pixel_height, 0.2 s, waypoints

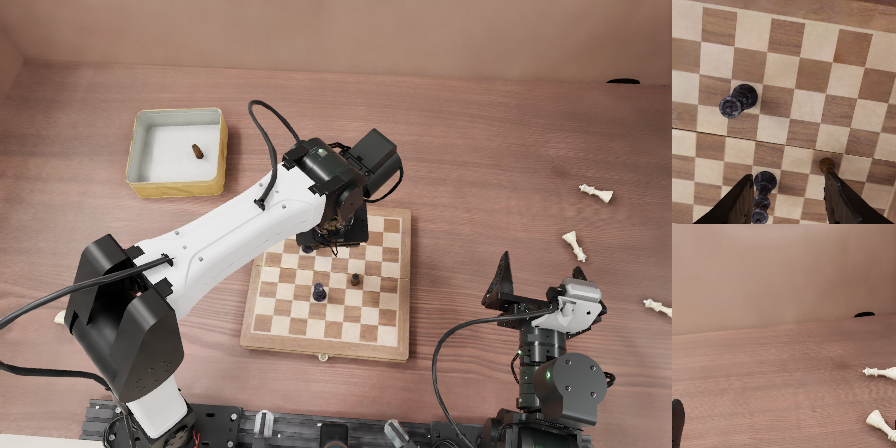R 292 621 222, 19 4 98, 98 7 -19, 96. L -10 669 295, -3 98 18, 100 2 6, 36. Camera 809, 0 90 43, 100 0 0

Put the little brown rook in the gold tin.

R540268188500500500500 L348254136506493501501
